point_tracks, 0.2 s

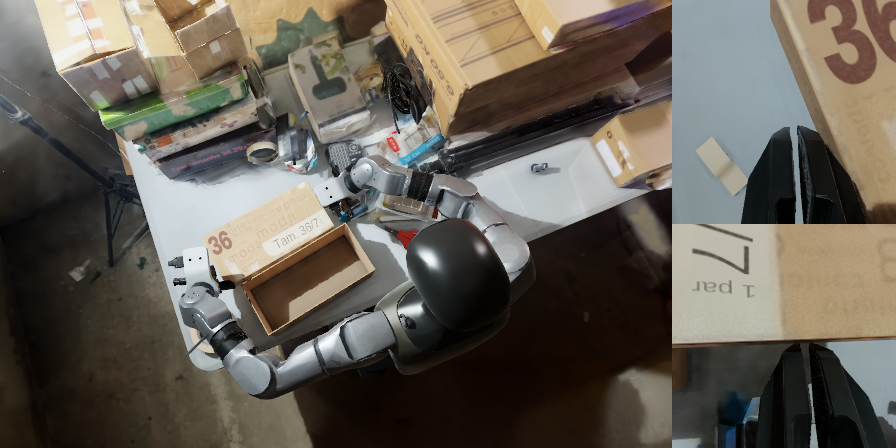R -27 -46 1055, -61 38 70, -46 -89 9, 3. L -280 96 999, -11 -35 93, 99 -14 6, 2. Camera 1072, 0 -27 -96
0: (357.0, 181.8, 0.972)
1: (326.6, 208.9, 1.054)
2: (322.2, 200.3, 1.056)
10: (201.5, 293.7, 0.887)
11: (215.5, 266.3, 1.000)
12: (205.5, 267.8, 0.998)

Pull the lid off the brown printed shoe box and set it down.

0: (353.7, 189.1, 1.005)
1: (323.2, 215.4, 1.084)
2: (318.6, 207.0, 1.086)
10: (209.9, 295.2, 0.934)
11: (224.1, 268.6, 1.046)
12: (213.8, 269.9, 1.045)
